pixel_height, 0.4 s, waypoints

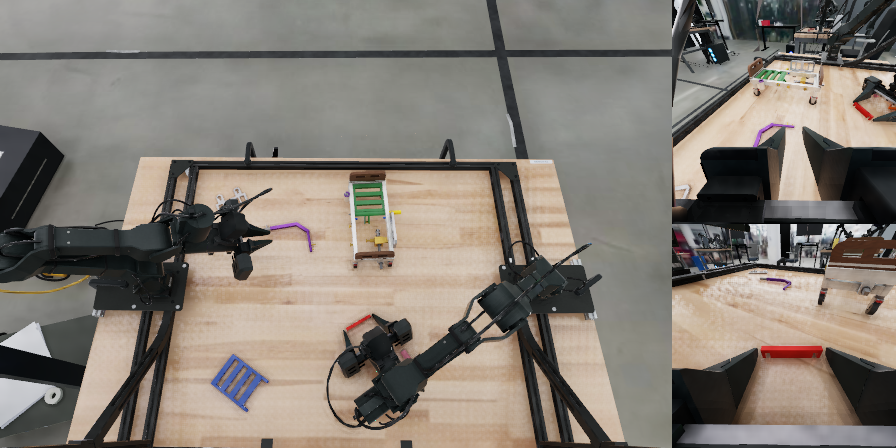R 57 1005 222, -45 42 79, 87 -1 50, 77. L -168 890 406, 85 46 25, 29 -1 -96, 19. Camera 1017, 0 90 44, 100 0 0

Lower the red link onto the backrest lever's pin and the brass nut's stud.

R362327023500500500501 L266238127500500500499
